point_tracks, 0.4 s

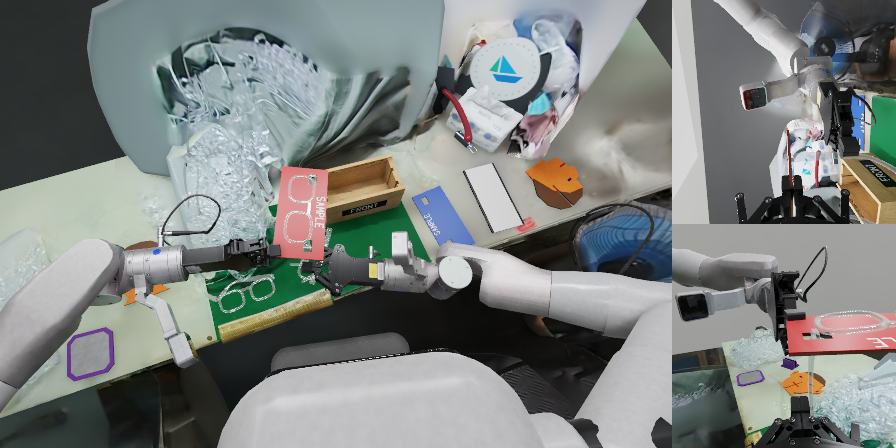R -50 77 653, -99 -9 -7, 5 -90 43, 0. L -98 45 587, 98 -11 16, -10 42 90, 3. Camera 844, 0 -37 -93
0: (374.4, 272.9, 0.662)
1: (307.2, 273.0, 0.649)
2: (308.1, 262.3, 0.657)
10: (195.9, 261.7, 0.567)
11: (274.8, 254.7, 0.597)
12: (274.2, 249.8, 0.576)

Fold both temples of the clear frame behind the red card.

0: (374.5, 245.4, 0.672)
1: (308.2, 244.9, 0.659)
2: (309.1, 234.6, 0.667)
10: (195.8, 261.9, 0.567)
11: (274.7, 254.5, 0.596)
12: (274.1, 250.1, 0.578)
